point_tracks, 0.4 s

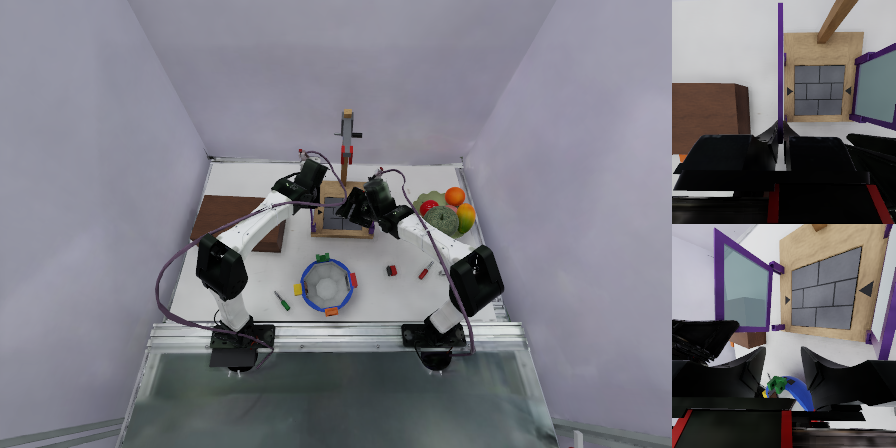R 37 -33 943, -49 -21 85, 77 34 53, 60. L -86 -80 944, 2 -21 98, 100 4 -2, 6. Camera 973, 2 -50 -87
0: (367.4, 221.5, 0.842)
1: (337.8, 210.1, 0.922)
2: (355.4, 218.5, 0.964)
10: (306.4, 205.7, 0.827)
11: (314.7, 200.8, 0.944)
12: (307.1, 200.5, 0.944)

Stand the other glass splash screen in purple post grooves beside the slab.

0: (367.5, 221.4, 0.842)
1: (337.7, 209.9, 0.922)
2: (355.5, 218.4, 0.965)
10: (307.0, 206.9, 0.834)
11: (314.3, 201.7, 0.951)
12: (308.5, 201.5, 0.951)
